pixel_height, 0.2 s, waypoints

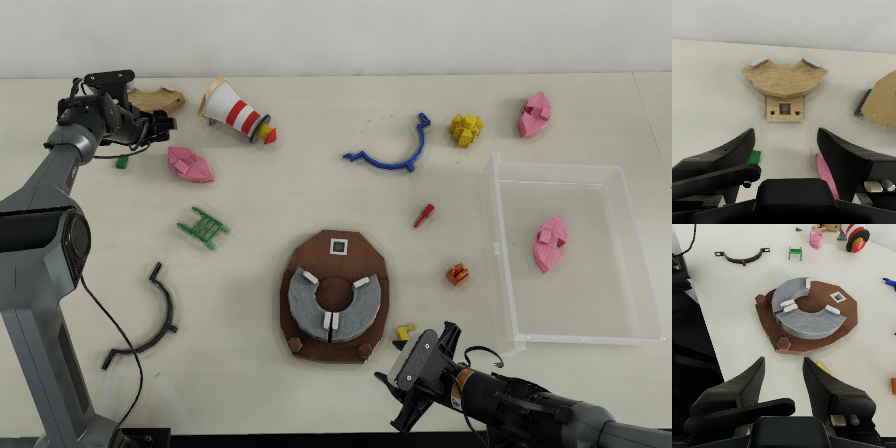R 85 768 126, -60 71 37, 53 0 85, 47. L -366 790 557, -3 88 48, 100 -1 8, 79. Camera 834, 0 91 42, 100 0 0

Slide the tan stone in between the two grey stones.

R393362067500501500499 L141126054504501500501
